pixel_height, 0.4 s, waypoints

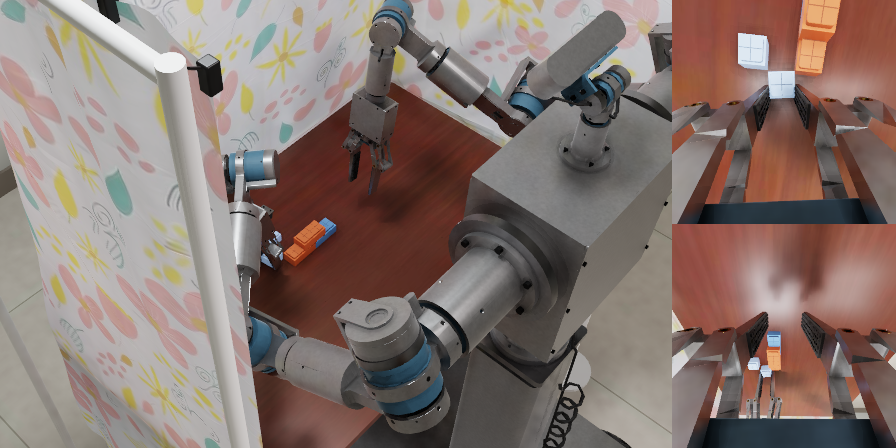R 56 1360 1246, -9 99 -10, 75 0 -66, 45. L -138 1443 1110, 15 96 22, 83 0 -56, 30. Camera 1463, 0 77 64, 100 0 0

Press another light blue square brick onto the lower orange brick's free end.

R364180103500500500502 L268257026500500500470
